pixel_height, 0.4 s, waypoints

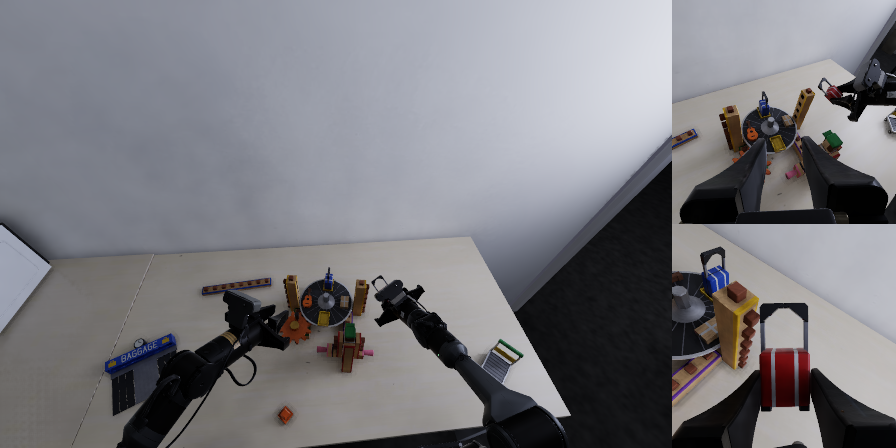R 184 781 444, -21 64 74, 80 -32 51, 40. L -120 618 305, 49 48 73, 87 -19 -46, 31. Camera 971, 2 72 69, 100 -2 0

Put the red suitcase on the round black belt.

R380296235521484505487 L278313353500500500501
